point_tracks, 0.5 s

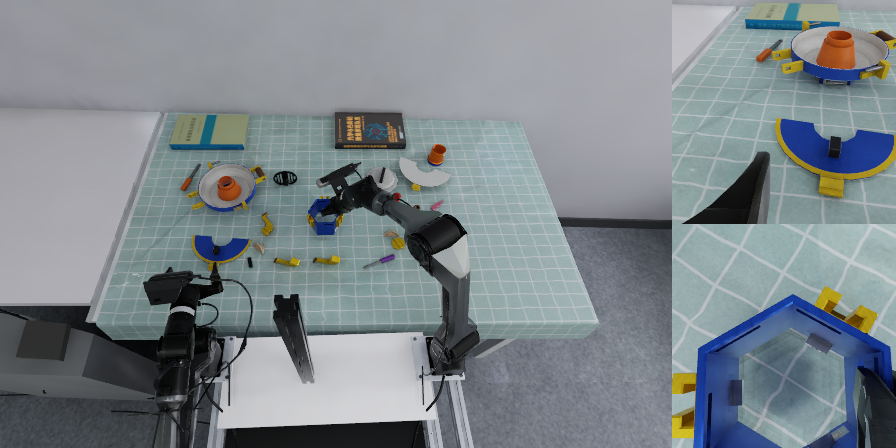R 2 -53 1075, -27 11 96, 85 -44 29, 4. L -357 116 886, -16 -60 78, 99 -9 13, 100. Camera 968, 2 -52 -85
0: (348.6, 199.4, 0.960)
1: (333.3, 208.1, 1.072)
2: (340.1, 204.7, 1.079)
10: (184.6, 308.4, 0.792)
11: (217.5, 267.9, 0.894)
12: (167.7, 273.2, 0.878)

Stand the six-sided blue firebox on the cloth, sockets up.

0: (348.0, 200.3, 0.967)
1: (333.1, 208.6, 1.079)
2: (338.6, 205.8, 1.085)
